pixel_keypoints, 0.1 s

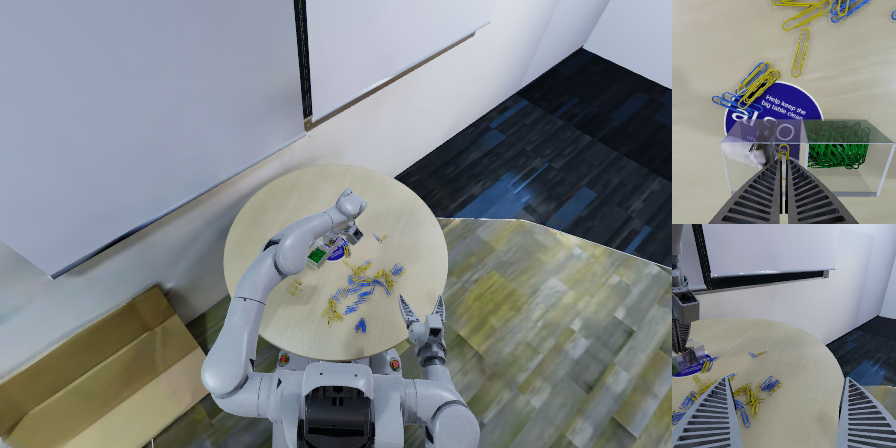R 273 239 1231, 3 -59 81, 100 4 -1, 119. L -38 63 1481, -27 37 89, -58 68 -46, 4. Camera 1317, 0 -56 -83

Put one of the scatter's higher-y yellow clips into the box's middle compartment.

L499507501488529499493520502
